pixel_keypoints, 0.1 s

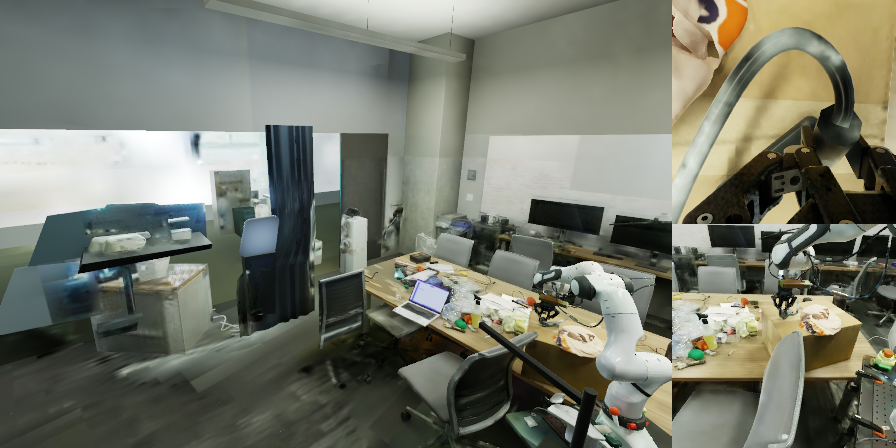R 1253 583 1913, -14 96 23, -82 -24 51, 29. Camera 1215, 0 -97 -26

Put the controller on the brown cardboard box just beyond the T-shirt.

R710617504706645508701643501
